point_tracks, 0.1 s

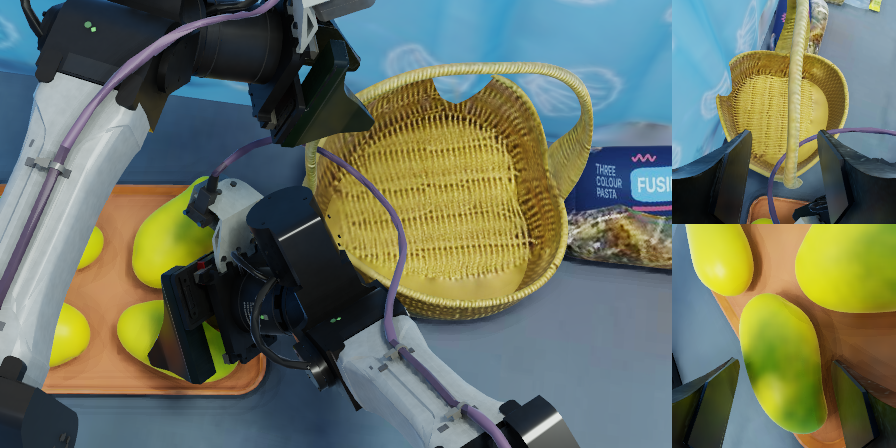R -137 101 1030, -80 2 59, 55 -36 75, 76. L 14 -107 875, 89 5 45, 18 87 -46, 53. Camera 1047, 0 -33 -94
0: (289.1, 339.1, 0.959)
1: (152.8, 356.9, 0.994)
2: (220.3, 311.6, 1.066)
10: (210.1, 69.6, 0.821)
11: (363.6, 125.7, 0.858)
12: (345.5, 49.4, 0.892)

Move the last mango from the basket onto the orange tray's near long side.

0: (307.0, 348.0, 0.916)
1: (158.3, 357.4, 0.948)
2: (236.0, 294.2, 1.022)
10: (174.4, 61.9, 0.796)
11: (336.6, 132.2, 0.829)
12: (314.9, 29.8, 0.871)
